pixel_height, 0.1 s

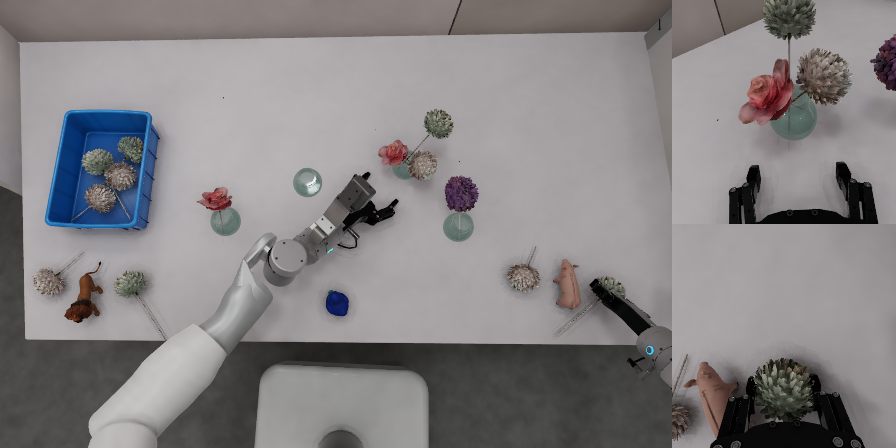R 510 860 94, 0 79 62, 86 31 -40, 47. L 86 867 295, 66 39 64, 70 0 -72, 72. Camera 895, 0 97 25, 100 0 0

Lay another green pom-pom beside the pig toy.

R608292033500500500471 L379190030500500500501
